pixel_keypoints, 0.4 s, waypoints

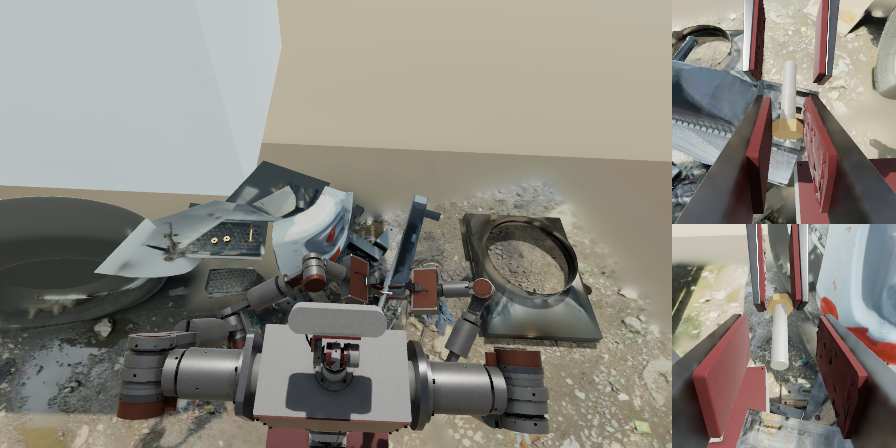R 196 240 1273, -91 11 39, 13 -82 55, 31. L 152 234 1272, 76 40 51, -6 83 -55, 15. Camera 1361, 3 -54 -84

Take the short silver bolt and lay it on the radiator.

R590599500555606507555598493 L518583499543603502543596495
